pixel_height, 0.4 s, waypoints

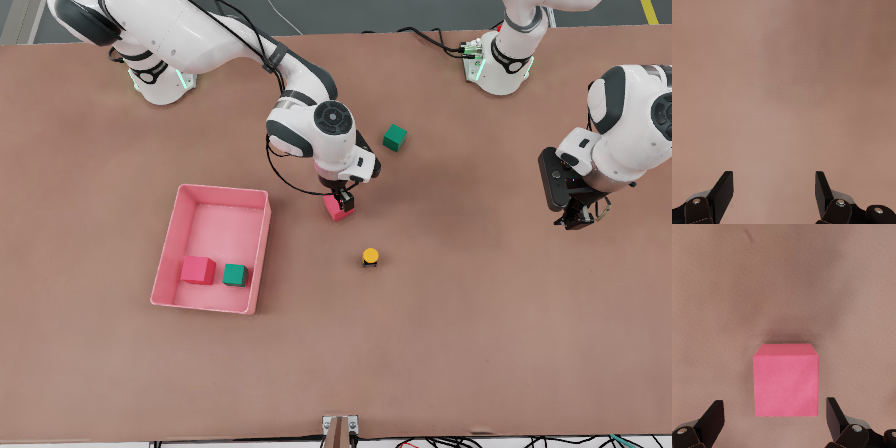R -25 962 423, -1 100 1, 51 1 -86, 85. L 472 842 333, 0 100 0, -3 0 100, 70. Camera 1054, -2 94 33, 100 2 0

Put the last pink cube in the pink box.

R339205033500501499501 L555208211500500500501
